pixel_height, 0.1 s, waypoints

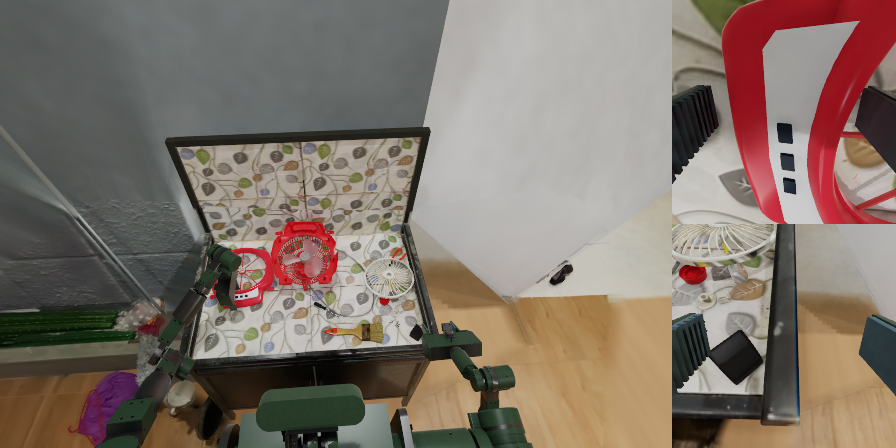R 332 1103 521, -6 61 79, 100 -2 9, 86. L -376 1184 676, 0 100 0, -7 0 100, 80. Camera 1207, 0 75 66, 100 0 0

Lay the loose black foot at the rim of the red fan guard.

R438327103500500500500 L234297024500499500499
